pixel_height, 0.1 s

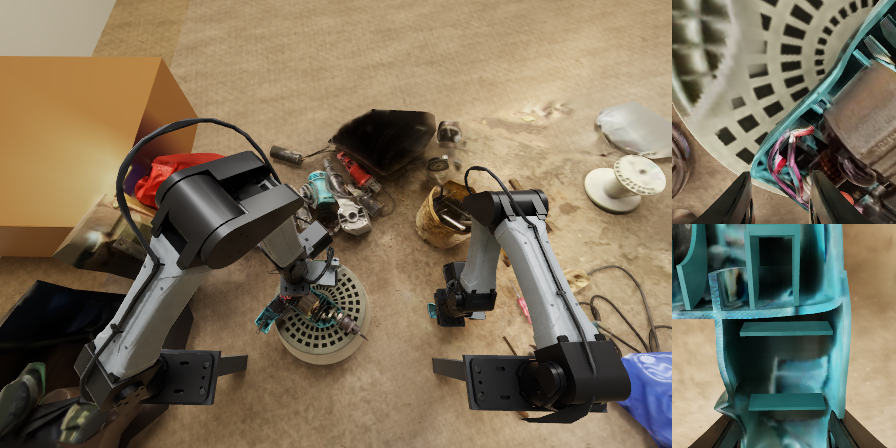R 310 945 100, 0 100 0, 0 0 -100, 41. L -101 779 158, -1 100 -1, 3 -1 -100, 29. Camera 1041, -1 93 38, 100 1 0

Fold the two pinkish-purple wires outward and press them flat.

R441311097500500500459 L299282253500500500501
